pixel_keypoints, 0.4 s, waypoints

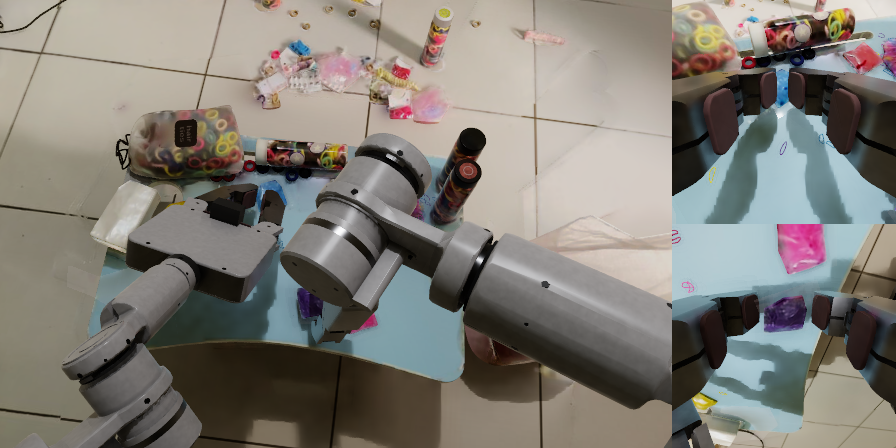R -23 122 866, -16 38 91, 5 92 -38, 59. L -122 -44 912, 20 -36 91, 94 33 -8, 23. Base. Camera 884, 5 -37 -93

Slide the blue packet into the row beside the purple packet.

R489595518477593514479662517 L406485521442454519421443519 B500500500
